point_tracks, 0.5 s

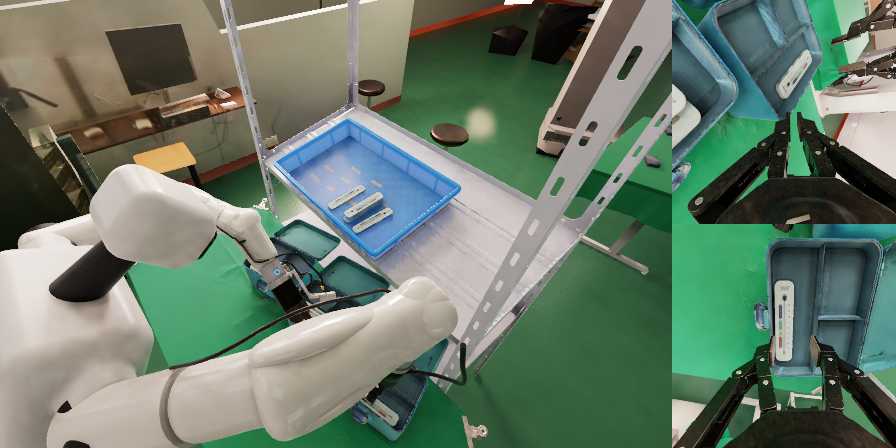R 98 396 798, -6 63 77, 58 -61 54, 43. L -14 367 871, 54 84 -4, 11 -12 -99, 9. Camera 1047, 0 -69 -72
0: (385.7, 374.9, 0.705)
1: (369.9, 400.6, 0.781)
2: (383.6, 377.5, 0.815)
10: (306.1, 324.9, 0.876)
11: (331.1, 365.7, 0.856)
12: (330.1, 362.5, 0.885)

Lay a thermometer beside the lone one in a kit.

0: (384.2, 375.5, 0.714)
1: (368.8, 400.9, 0.789)
2: (382.4, 377.7, 0.824)
10: (304.0, 268.8, 0.863)
11: (332.9, 306.5, 0.863)
12: (328.9, 298.8, 0.918)
